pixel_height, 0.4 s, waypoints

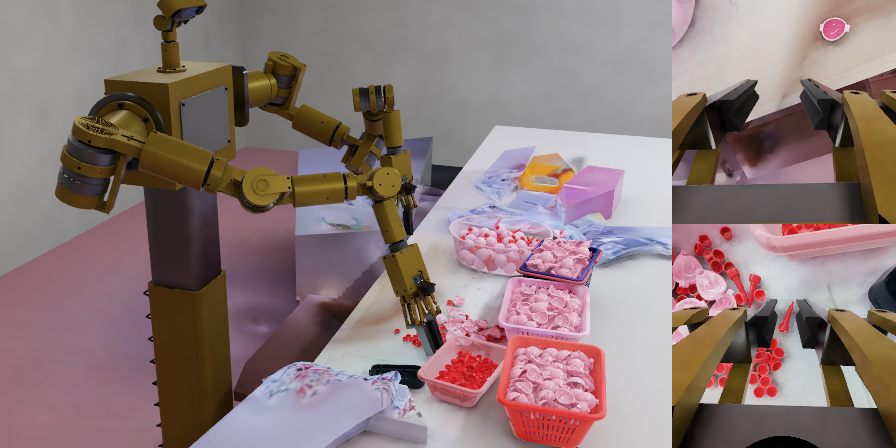R 213 840 1524, 34 90 -28, -64 0 -77, 20. L 181 758 1998, 12 99 -9, -64 1 -77, 45. Camera 862, 0 34 94, 100 0 0

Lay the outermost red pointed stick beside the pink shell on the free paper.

R434346022500500499486 L403234104500500500501
